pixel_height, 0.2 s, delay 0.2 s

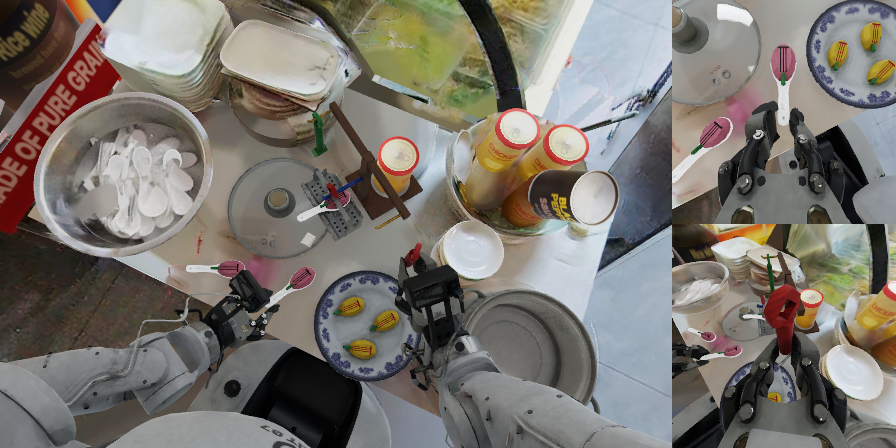R 117 665 124, -32 30 90, 94 0 34, 16. L -132 835 69, 59 66 47, 64 -1 -77, 14. Camera 891, 0 96 27, 100 0 0

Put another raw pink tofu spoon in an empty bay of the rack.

R409260226500500500484 L272273088501512500486
